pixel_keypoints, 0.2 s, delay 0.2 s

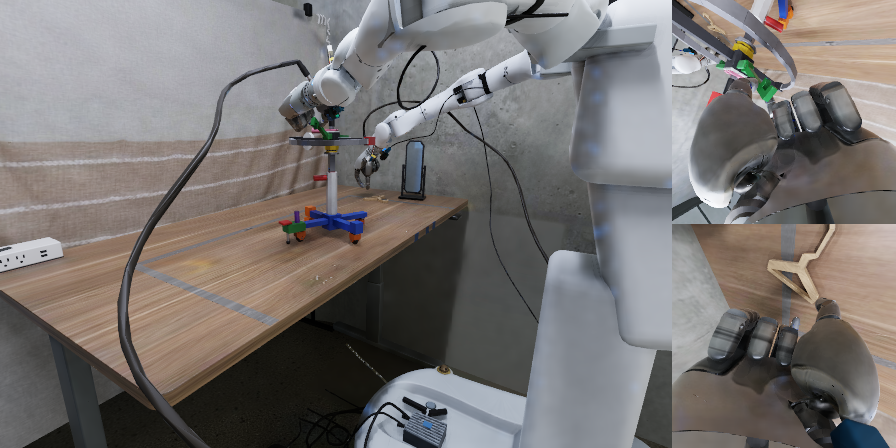R 128 -162 1579, 24 91 35, 36 25 -90, 37, tips -52 -139 234, -48 -184 234, -20 -142 134, 1 -143 131, 21 -149 123. L -47 -259 951, 24 50 83, -94 -10 33, 7, tips -60 156 215, -60 172 216, -32 149 122, -11 151 120, 9 157 112. Camera 329, 0 -96 -27

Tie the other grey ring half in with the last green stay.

R524404500526442504534446496i500500500 L465307491477356496484356499t500500500
